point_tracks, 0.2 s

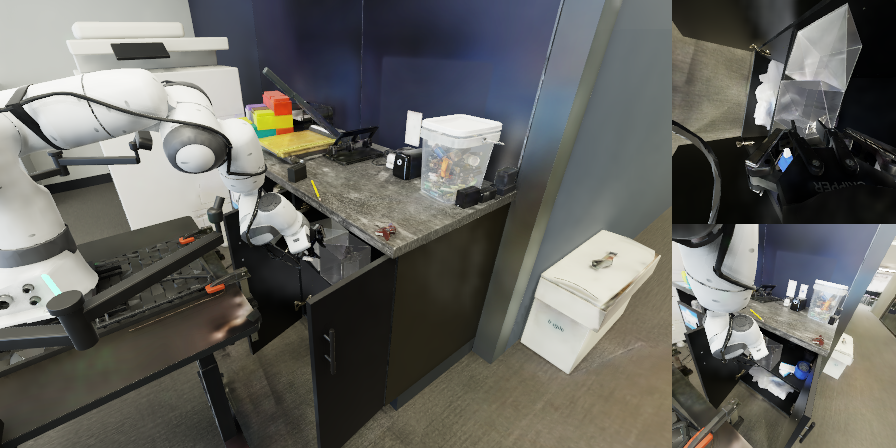R -59 97 1213, 37 47 80, 47 -84 27, 40. Camera 497, -2 -87 -49
0: (304.7, 236.2, 1.117)
1: (315.5, 258.0, 1.204)
2: (323.6, 243.8, 1.221)

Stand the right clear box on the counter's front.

0: (311.3, 238.4, 1.136)
1: (321.4, 259.5, 1.225)
2: (329.1, 245.4, 1.241)
